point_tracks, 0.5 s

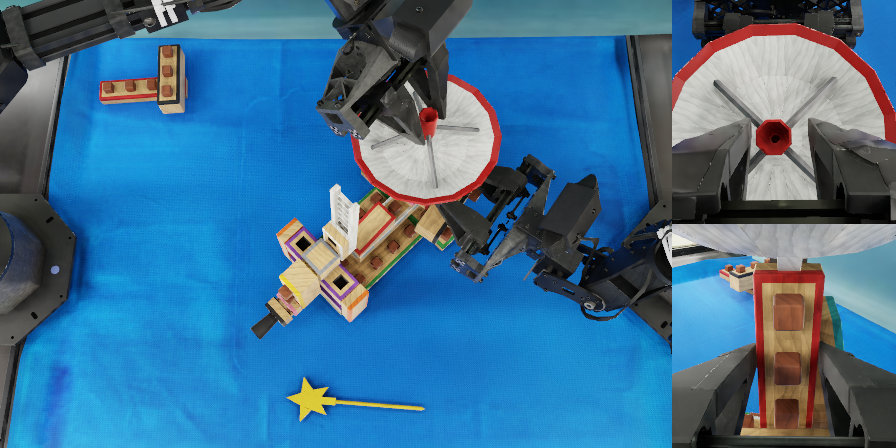R 126 -51 691, -80 -57 20, 60 -77 22, 31. L 94 -101 591, 57 61 55, -61 76 -22, 30. Camera 791, -2 -30 -95
0: (534.1, 239.2, 0.667)
1: (432.2, 197.0, 0.686)
2: (456.8, 163.9, 0.697)
10: (364.1, 27.1, 0.526)
11: (415.7, 141.1, 0.586)
12: (444.4, 104.6, 0.597)

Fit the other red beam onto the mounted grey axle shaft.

0: (534.2, 239.1, 0.667)
1: (439.8, 186.8, 0.689)
2: (449.4, 173.8, 0.693)
10: (339.1, -5.4, 0.507)
11: (395.3, 115.8, 0.567)
12: (425.8, 77.5, 0.578)
